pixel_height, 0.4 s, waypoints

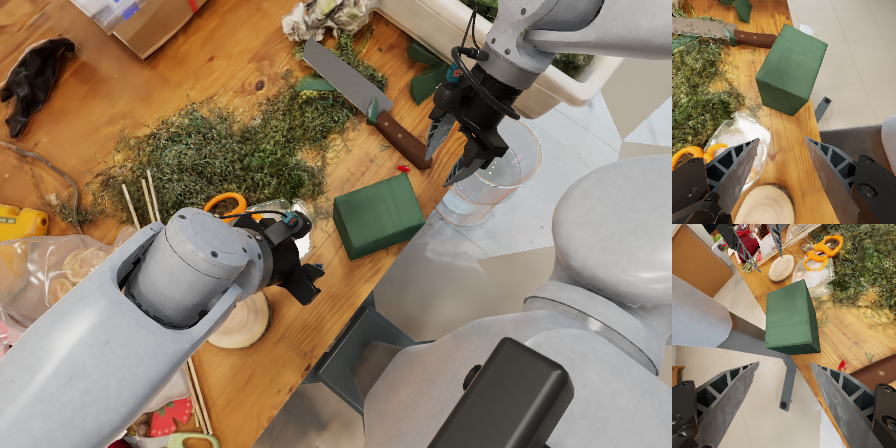R 154 601 231, -36 79 -50, -28 42 86, 59. L -43 630 105, 37 90 23, 68 -9 -73, 54. Camera 765, 1 97 23, 100 -1 0

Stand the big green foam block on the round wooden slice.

R438172160499499500499 L310246137505514500499
